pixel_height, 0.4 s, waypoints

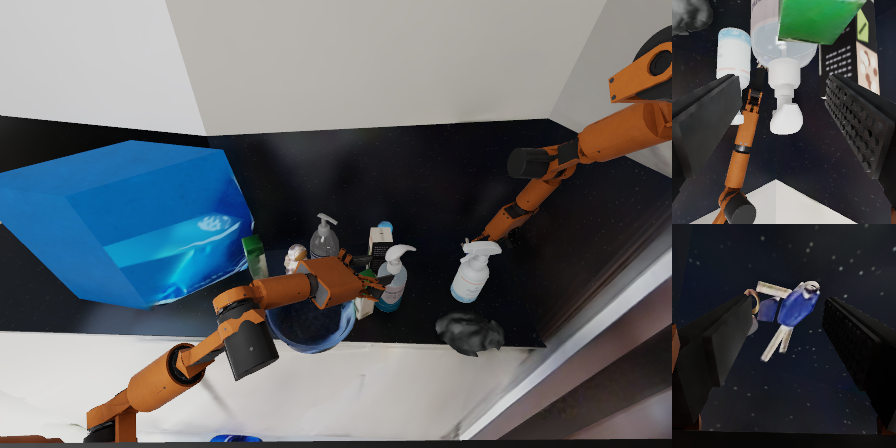R 393 650 559, -7 98 20, -89 3 -45, 48. L 89 525 400, 67 51 54, -63 0 78, 55. Base. Camera 701, 0 70 71, 100 -1 0

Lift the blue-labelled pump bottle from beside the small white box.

R481251050500500500499 L394266146500498500502 B500500500
